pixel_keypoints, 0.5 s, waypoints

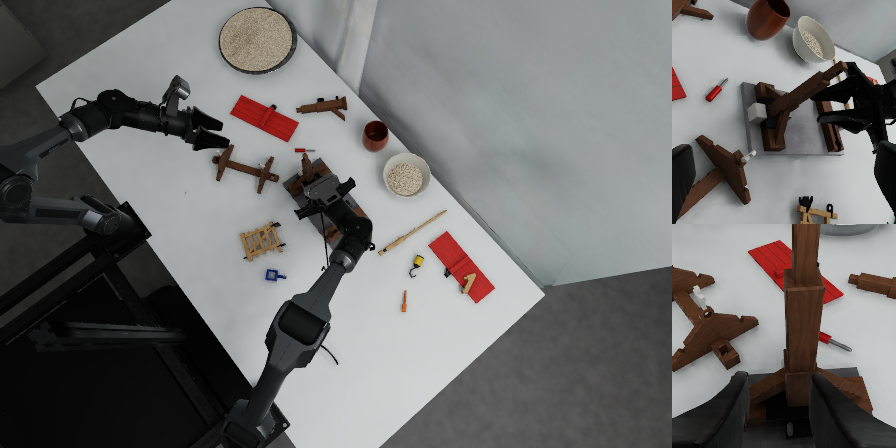R -62 -104 1087, -52 -58 63, 83 -51 21, 33. L -273 -212 1005, 87 15 47, 33 53 -78, 100. Camera 1132, 0 -26 -97

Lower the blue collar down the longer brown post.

R471500457443473477468461482 L330342502387376503380349503
